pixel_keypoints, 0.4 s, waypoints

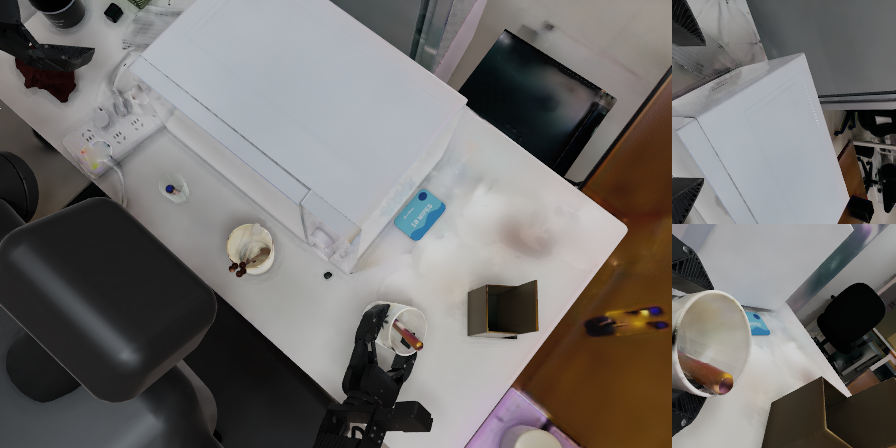R 108 167 1039, 38 -73 57, 59 67 45, 78. L -347 -290 881, 76 -9 65, 33 91 -26, 108. Camera 1124, 0 -26 -97

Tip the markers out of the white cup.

R539721508560610502574658511
